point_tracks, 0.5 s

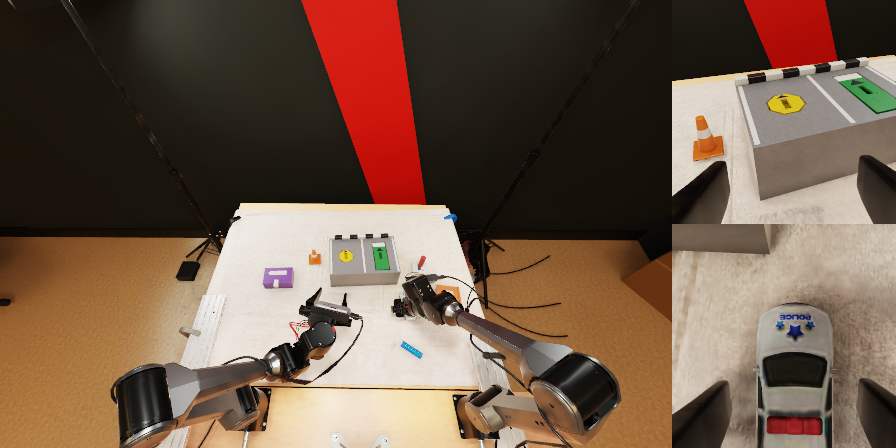R 239 268 874, -2 26 96, 99 -10 4, 67. L -11 206 770, 25 -57 78, 97 17 -19, 68. Camera 876, -3 -63 -77
0: (420.4, 307.1, 0.758)
1: (395.6, 307.3, 0.872)
2: (421.6, 304.1, 0.876)
10: (319.8, 332.2, 0.677)
11: (347.1, 298.7, 0.762)
12: (317.7, 291.9, 0.778)

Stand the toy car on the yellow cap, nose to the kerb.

0: (419.6, 306.6, 0.764)
1: (394.8, 306.6, 0.878)
2: (420.9, 303.4, 0.882)
10: (319.8, 332.2, 0.677)
11: (347.4, 298.8, 0.762)
12: (317.5, 291.9, 0.778)
